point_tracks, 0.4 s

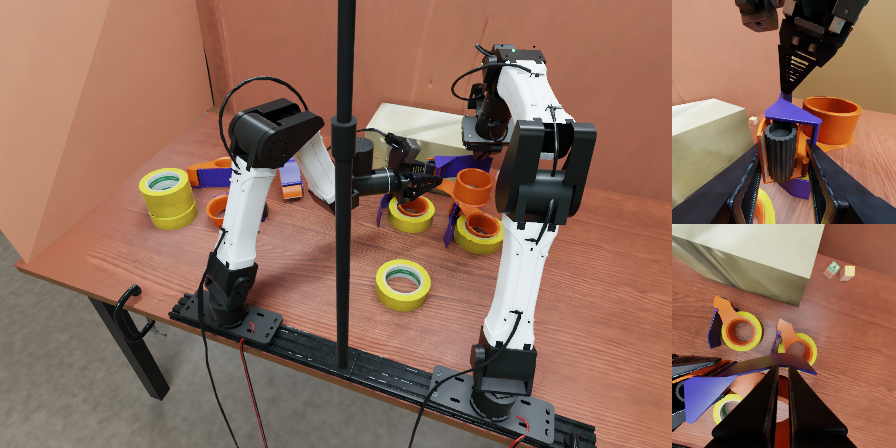R 310 -148 911, 7 46 89, 100 3 -9, 9. L 214 -107 936, 98 -12 13, 18 66 -73, 41. Camera 733, 0 -74 -67
0: (494.1, 118.0, 0.805)
1: (472.5, 155.6, 0.912)
2: (486.3, 155.8, 0.910)
10: (379.8, 181.5, 0.920)
11: (437.0, 183.8, 0.914)
12: (427.6, 168.0, 0.958)

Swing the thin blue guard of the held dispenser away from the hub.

0: (494.1, 111.3, 0.807)
1: (471.7, 149.6, 0.914)
2: (485.0, 150.0, 0.912)
10: (379.8, 181.5, 0.920)
11: (433.7, 178.3, 0.929)
12: (430.6, 173.0, 0.943)
